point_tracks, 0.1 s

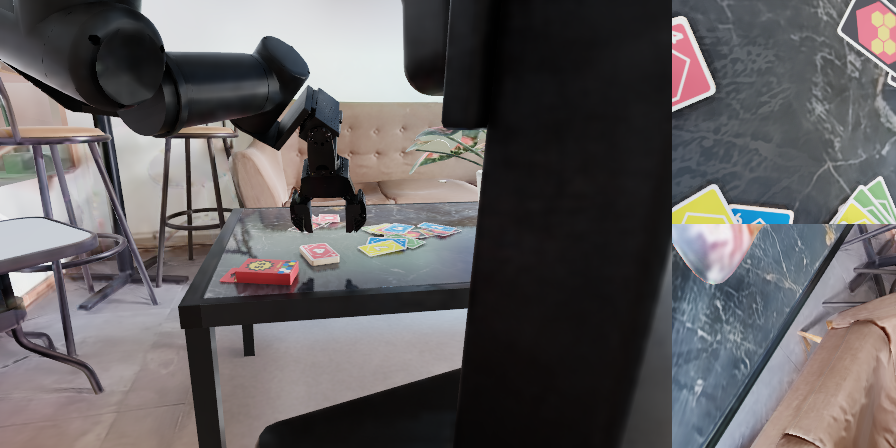R 564 -241 934, -65 42 63, 61 -20 76, 82. L -13 14 719, 3 70 72, 100 0 -5, 65. Camera 256, 0 -96 -27
0: (608.0, 100.4, 0.858)
1: (552.5, 130.5, 0.895)
2: (558.6, 130.2, 0.973)
10: (326.3, 184.0, 0.633)
11: (351.1, 231.1, 0.717)
12: (308.2, 231.0, 0.721)

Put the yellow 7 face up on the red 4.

10: (324.9, 180.6, 0.638)
11: (355.4, 229.6, 0.711)
12: (314.0, 226.7, 0.732)
